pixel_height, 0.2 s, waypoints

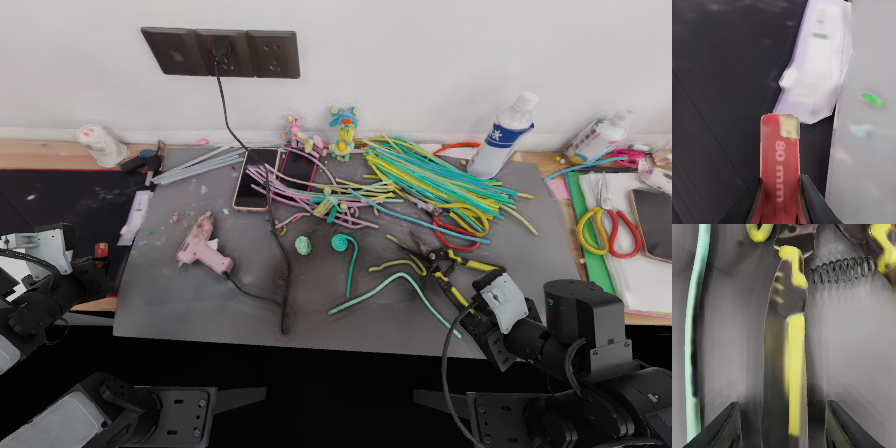R 236 543 99, -36 79 49, 81 0 59, 42. L -444 519 187, -16 68 72, 97 -2 24, 17. Camera 557, -1 89 46, 100 1 0

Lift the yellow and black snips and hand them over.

R472314014500500500501 L099262036505512501483
